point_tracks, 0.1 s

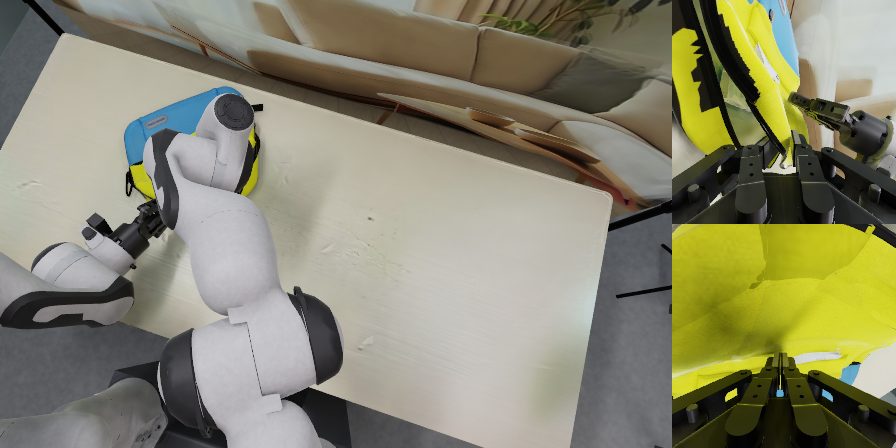R -321 -178 989, -44 5 90, -79 44 -42, 1. L -385 -53 943, 53 -70 48, 19 -45 -87, 15. Camera 1003, 0 -24 -97
0: (214.2, 140.2, 0.882)
1: (209.8, 150.1, 0.994)
2: (201.8, 153.3, 0.985)
10: (133.0, 238.0, 0.886)
11: (171.0, 197.5, 0.928)
12: (173.5, 204.9, 0.958)

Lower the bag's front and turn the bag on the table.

0: (209.8, 141.0, 0.882)
1: (205.3, 150.8, 0.993)
2: (197.6, 153.7, 0.985)
10: (117.1, 231.2, 0.892)
11: (160.2, 195.9, 0.938)
12: (161.8, 200.1, 0.956)
